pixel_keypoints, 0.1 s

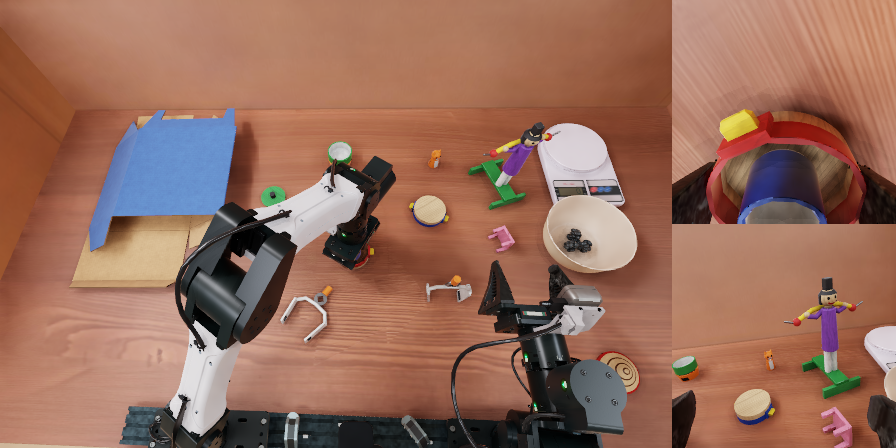R 288 72 559, 2 -88 47, 99 7 9, 92. L 34 56 783, 4 46 89, 52 -77 38, 69. Camera 752, -4 -44 -90

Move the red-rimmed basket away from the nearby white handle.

R707693500 L520504502529520499510563505
